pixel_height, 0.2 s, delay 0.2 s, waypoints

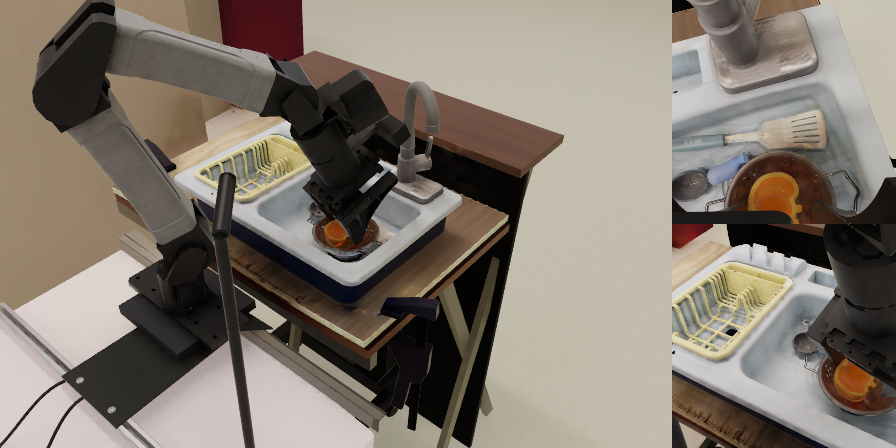R 10 581 760, 40 88 26, 55 0 -84, 60. Camera 653, 0 60 80, 100 0 0

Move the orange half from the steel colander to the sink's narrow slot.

R344230065500499499499
